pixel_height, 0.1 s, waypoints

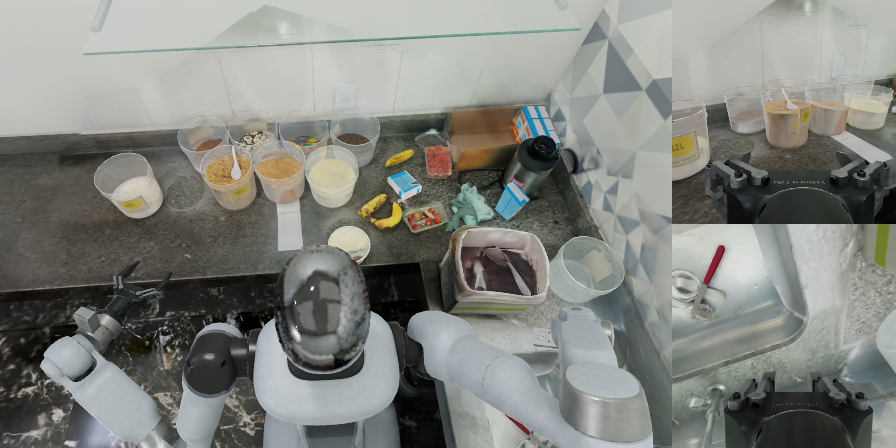R 635 1058 220, 50 86 2, 21 -14 97, 36. L -497 1019 460, 33 26 91, 94 1 -34, 102. Camera 1390, 0 86 51, 100 0 0

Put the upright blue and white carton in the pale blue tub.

R591311382497442475501
